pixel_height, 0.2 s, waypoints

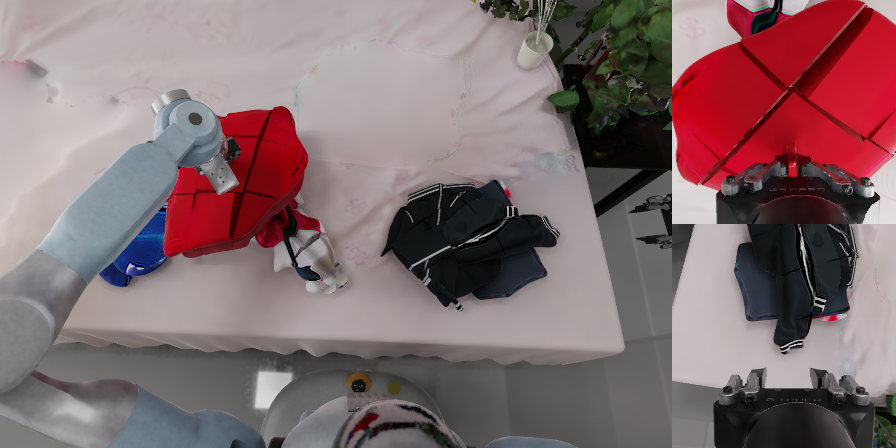R 578 787 294, -6 96 26, -23 -27 94, 49. L -234 830 449, -6 94 34, -86 12 -49, 10. Camera 1127, 0 94 35, 100 0 0

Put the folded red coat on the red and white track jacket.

R637225340500500500502 L232166285498501501490
